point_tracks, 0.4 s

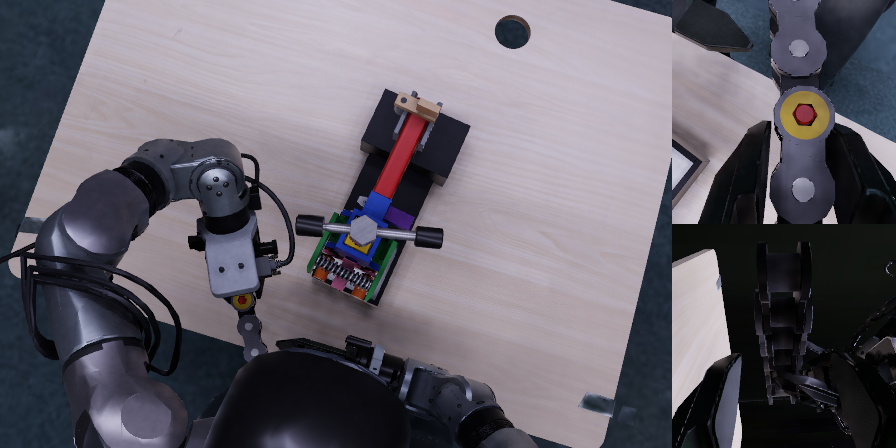R -55 138 952, -96 -29 3, 2 -18 -98, 47. L -107 79 960, 9 79 61, -99 16 -7, 26. Camera 1082, 0 -17 -99
0: (388.3, 376.2, 0.948)
1: (288.3, 345.9, 0.984)
2: (286.2, 343.9, 0.919)
10: (225.3, 209.8, 0.887)
11: (222.8, 296.4, 0.959)
12: (262.6, 289.8, 0.962)

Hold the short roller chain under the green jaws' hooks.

0: (387.6, 379.3, 0.949)
1: (288.2, 349.5, 0.988)
2: (285.1, 347.2, 0.922)
10: (226.0, 208.0, 0.886)
11: (235.5, 292.8, 0.959)
12: (252.8, 289.9, 0.960)
